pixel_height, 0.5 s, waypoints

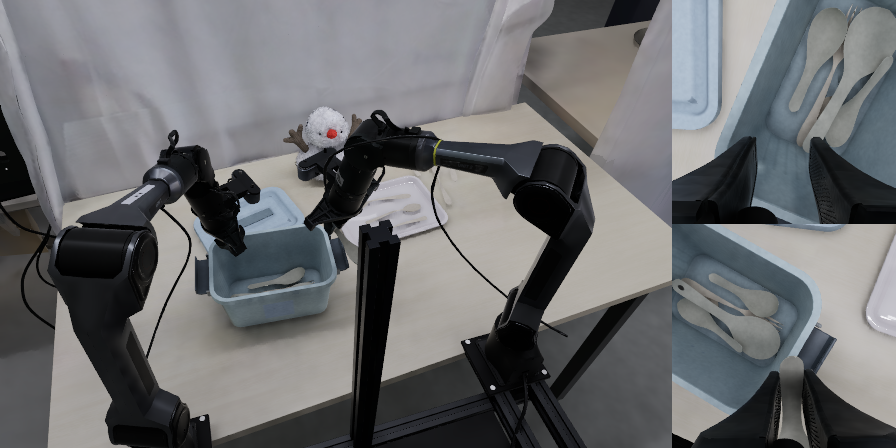R -8 636 606, -25 96 16, 72 7 69, 14. L -204 688 608, 16 98 11, 58 0 -81, 35. Camera 838, 0 72 69, 100 0 0

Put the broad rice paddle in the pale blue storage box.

R266240176515435508486 L175216156510446490512
